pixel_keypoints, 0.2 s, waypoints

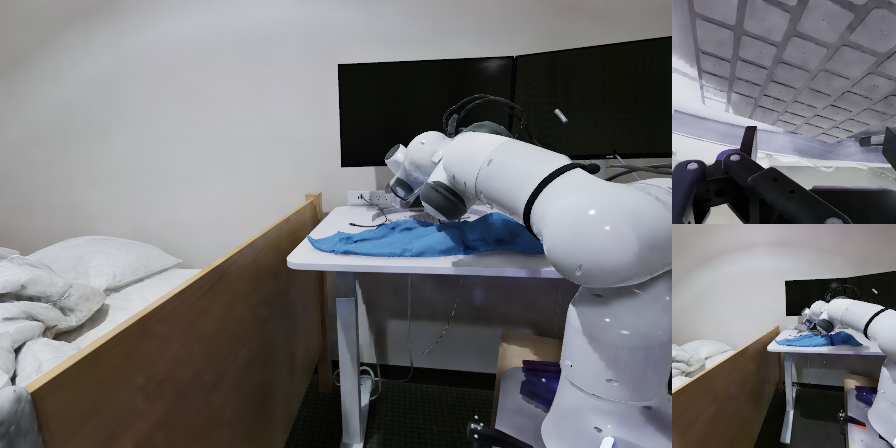R 425 -55 1299, 70 54 48, -56 -1 83, 88. Camera 300, -5 -97 -24

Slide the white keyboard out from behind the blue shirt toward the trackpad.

R593453497623481499598481499
